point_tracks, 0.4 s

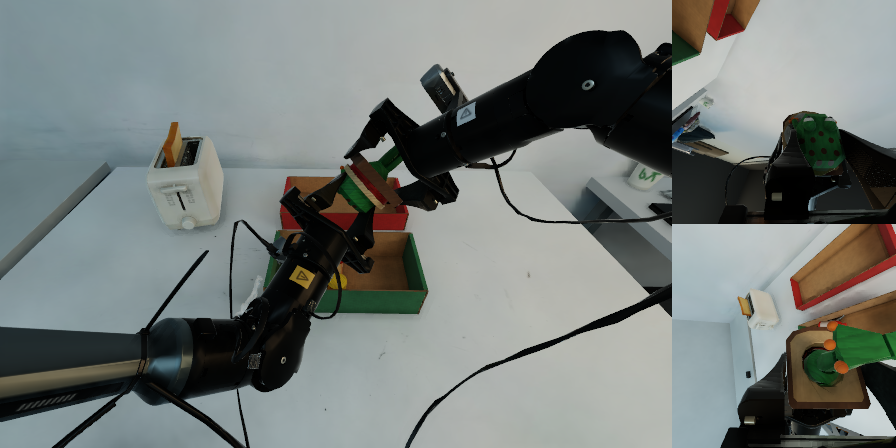R 54 -68 383, -58 16 80, 68 63 36, 82. L 23 -40 389, 44 -73 52, -68 -65 -34, 52. Camera 512, 2 -73 -68
0: (457.4, 137.9, 0.287)
1: (351.0, 146.1, 0.364)
2: (398.5, 198.7, 0.402)
10: (309.9, 265.7, 0.327)
11: (334.5, 176.9, 0.377)
12: (369.1, 212.5, 0.402)

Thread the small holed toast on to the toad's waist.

0: (457.5, 138.2, 0.286)
1: (353.1, 148.5, 0.365)
2: (396.8, 196.9, 0.400)
10: (310.0, 265.8, 0.327)
11: (344.7, 187.3, 0.384)
12: (359.9, 202.9, 0.395)
